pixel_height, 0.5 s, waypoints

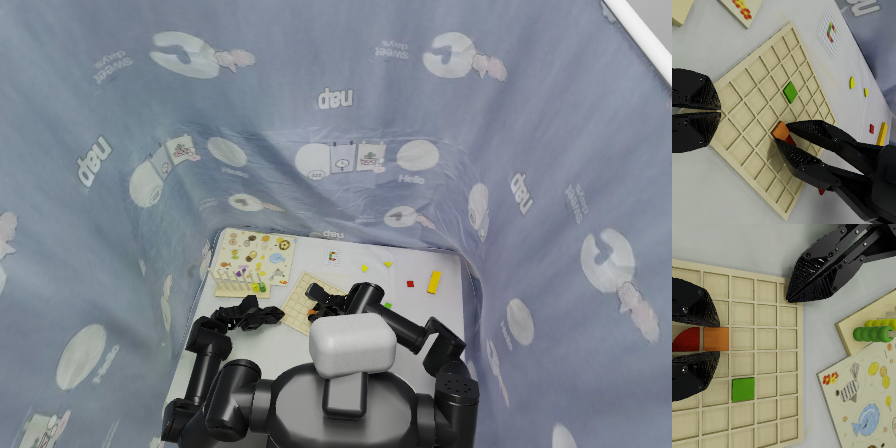R -70 1419 484, -47 85 24, 46 0 89, 24. L -185 1423 479, 74 61 28, 35 1 -94, 0. Camera 1438, 1 85 52, 100 -1 0

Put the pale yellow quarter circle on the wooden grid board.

R314312028500501500515 L281315010499499501500
